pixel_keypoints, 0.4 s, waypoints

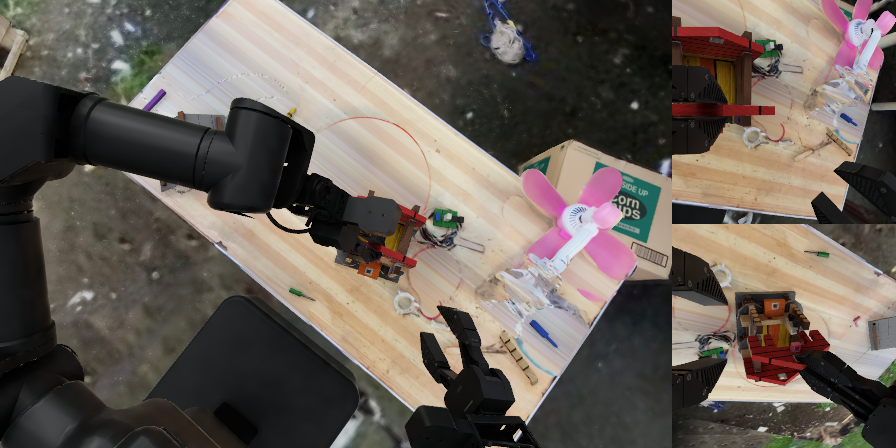R 173 171 691, -19 -50 84, 36 -83 -41, 57. L 71 43 742, 47 31 83, -33 93 -17, 12. Camera 985, 0 -18 -98

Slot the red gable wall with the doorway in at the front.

R633735500589674501612621498 L509507514536543513539529511
